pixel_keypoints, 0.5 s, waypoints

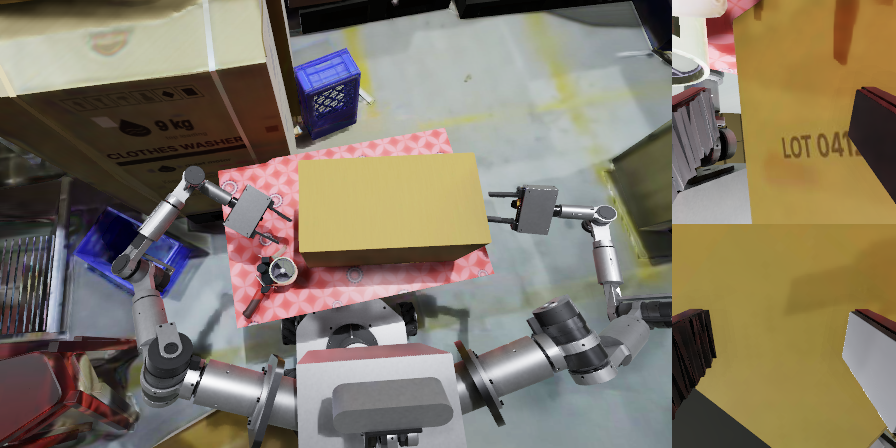R 488 -54 980, -95 -9 30, 4 92 39, 71. L -177 19 1005, 78 49 38, 48 -87 13, 72. Camera 1116, 0 -28 -96

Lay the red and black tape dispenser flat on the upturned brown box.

R698479494657451493653496498 L412482489450501492430533497
